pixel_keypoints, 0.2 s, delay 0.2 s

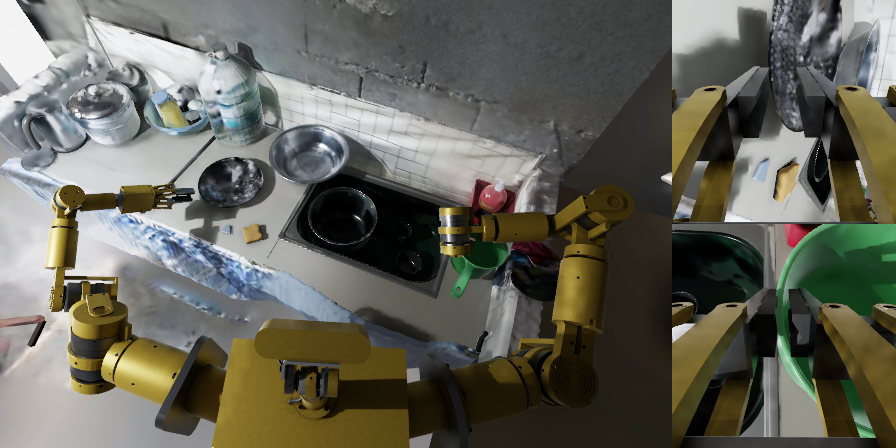R 390 43 1214, 33 -3 94, 90 32 -30, 7. L -522 -103 1363, 66 -13 74, 45 -72 -53, 21. Camera 1330, 1 -54 -84

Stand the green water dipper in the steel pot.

R622521493620516492625518495 L320461500355448498353465502
